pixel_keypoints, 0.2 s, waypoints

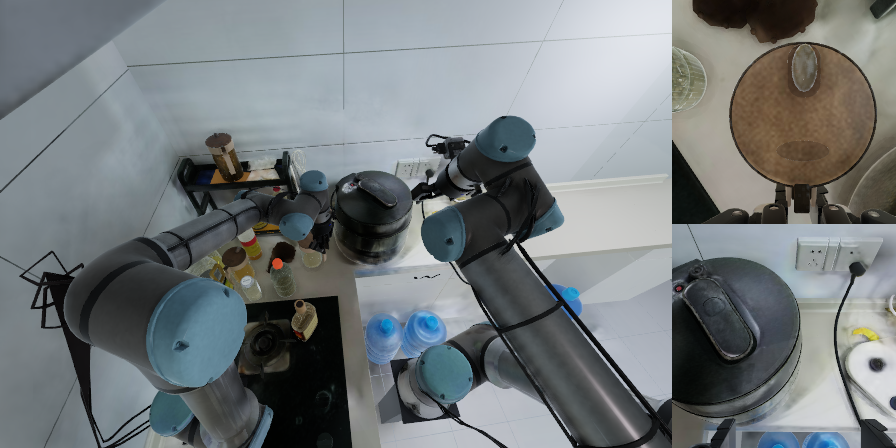R 264 -67 716, -2 22 97, 99 -9 4, 87. L -42 87 947, 7 66 75, 46 -68 56, 19. Camera 911, -3 -64 -77

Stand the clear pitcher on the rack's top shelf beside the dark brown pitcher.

L485501491490530487487536498
